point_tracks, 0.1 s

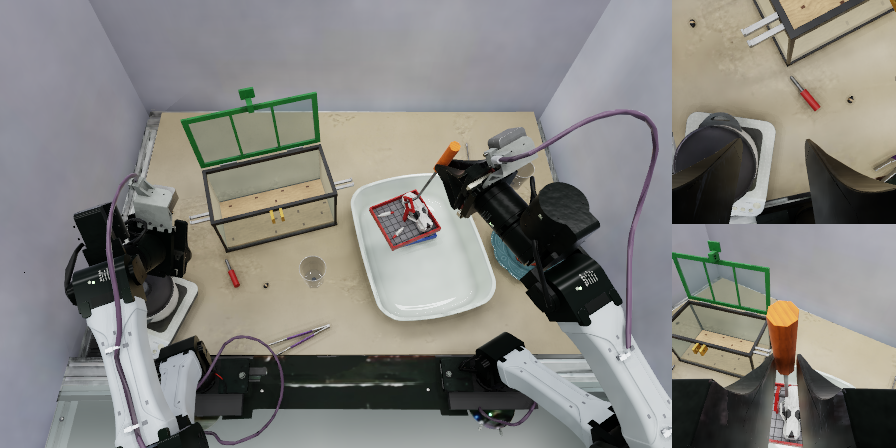R 174 -92 683, -52 -76 39, 85 -47 22, 16. L -308 52 829, 13 -28 95, 98 17 -9, 50. Camera 976, 0 -47 -88
0: (497.1, 223.4, 0.636)
1: (437.3, 170.9, 0.679)
2: (455.5, 160.8, 0.687)
10: (139.8, 276.0, 0.715)
11: (192.5, 254.3, 0.826)
12: (157.8, 247.8, 0.832)

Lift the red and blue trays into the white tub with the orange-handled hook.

0: (524.3, 251.6, 0.648)
1: (462.9, 200.2, 0.692)
2: (472.1, 193.6, 0.697)
10: (139.9, 276.0, 0.715)
11: (192.6, 254.4, 0.826)
12: (157.8, 247.9, 0.832)
